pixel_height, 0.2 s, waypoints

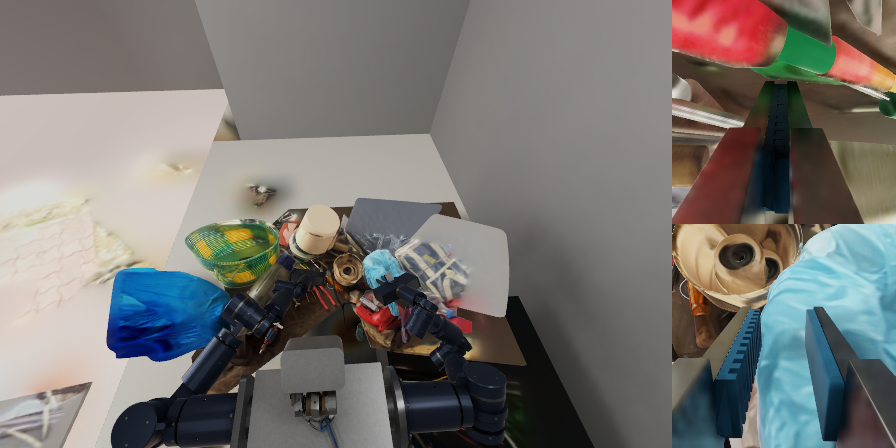R 183 1022 504, -33 70 63, 89 0 46, 19. L -121 1228 668, 11 69 72, -99 0 16, 0. Camera 1249, 0 79 62, 100 0 0

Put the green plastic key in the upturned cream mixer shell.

R380280225500499500499 L315269019500502500500
